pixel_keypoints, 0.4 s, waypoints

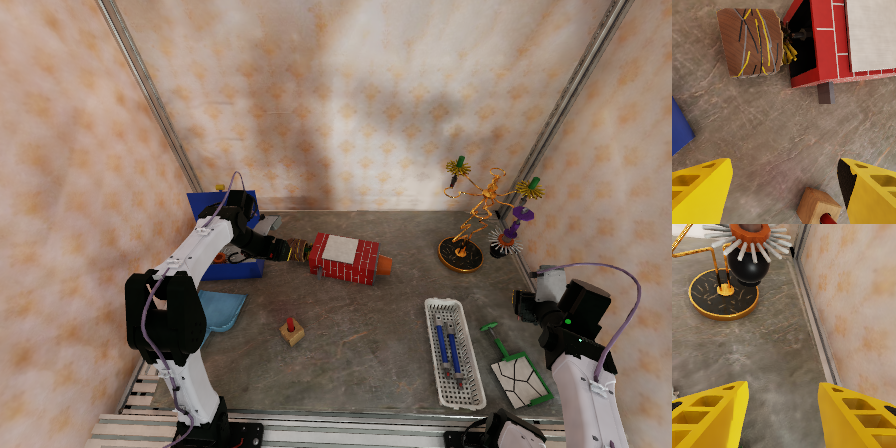R 479 174 698, 31 -18 94, 95 1 -31, 45. L -175 89 836, 43 41 81, 88 2 -48, 68. Camera 823, -1 -69 -72

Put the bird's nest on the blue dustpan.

R715667511673657507705653520 L424517528459537546430548514
